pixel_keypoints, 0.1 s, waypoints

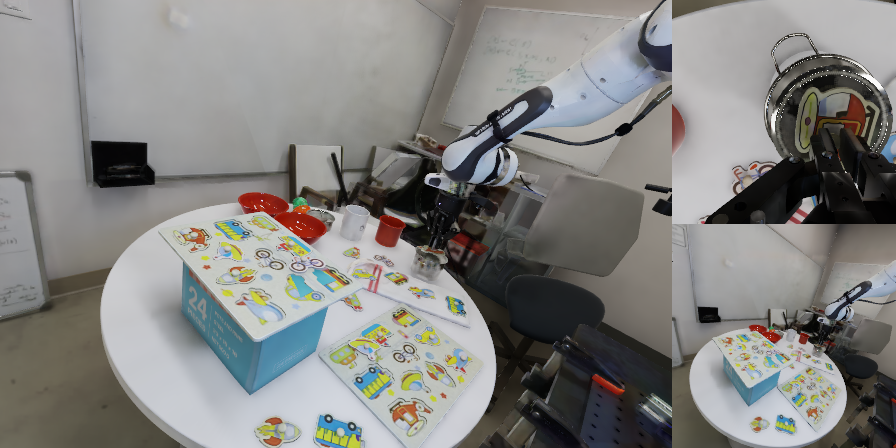R 287 61 953, -23 90 38, 39 44 -81, 11. Camera 485, 24 -88 -42

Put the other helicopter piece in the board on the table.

R613474497596527493600533503
